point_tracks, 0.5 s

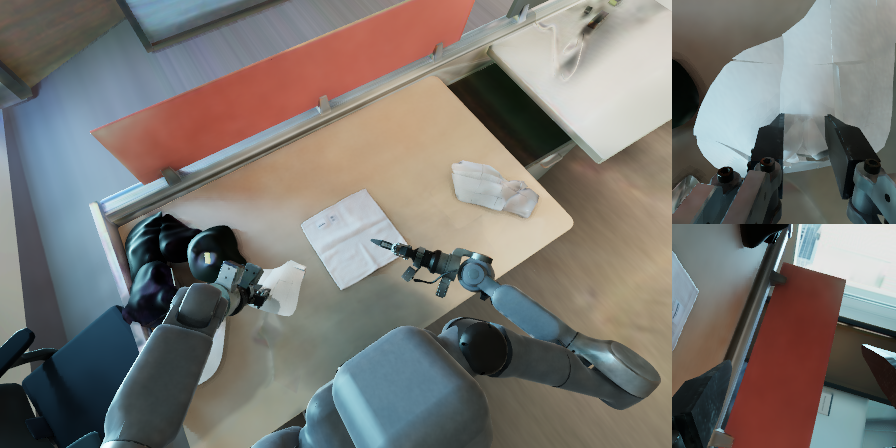R 116 52 985, -91 -30 29, -27 -11 -96, 88. L -197 181 914, 22 5 97, 91 34 -22, 26. Camera 1155, 0 -39 -92
0: (413.6, 254.5, 0.950)
1: (377.3, 242.3, 1.037)
2: (371.7, 240.3, 0.933)
10: (244.3, 295.5, 0.797)
11: (272.5, 291.9, 0.909)
12: (258.4, 285.5, 0.920)

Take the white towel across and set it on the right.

0: (385.3, 255.2, 0.944)
1: (347.4, 246.5, 1.018)
2: (341.6, 250.5, 0.912)
10: (270.7, 250.7, 0.834)
11: (292.5, 247.5, 0.948)
12: (286.2, 246.2, 0.953)
